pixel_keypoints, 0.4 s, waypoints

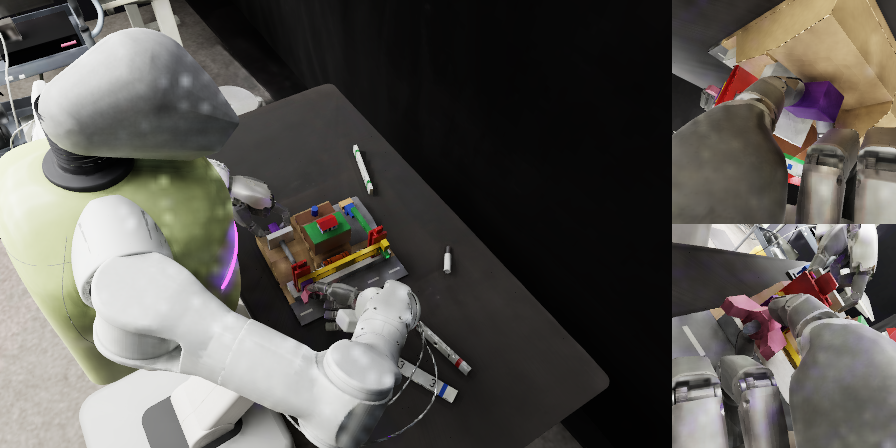R -53 153 1082, -95 -16 27, -13 -57 -81, 24, tips -41 -76 199, -37 -106 197, -20 -74 103, 1 -77 96, 20 -84 87. L -148 19 1181, 38 79 48, 80 -54 25, 19, tips -43 79 197, -42 108 198, -20 74 102, 0 76 96, 18 82 86. Camera 1023, 0 -60 -80

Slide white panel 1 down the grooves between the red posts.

R528619498479611502475595494t498504502i499496502 L417451500443508498436515502i500500500
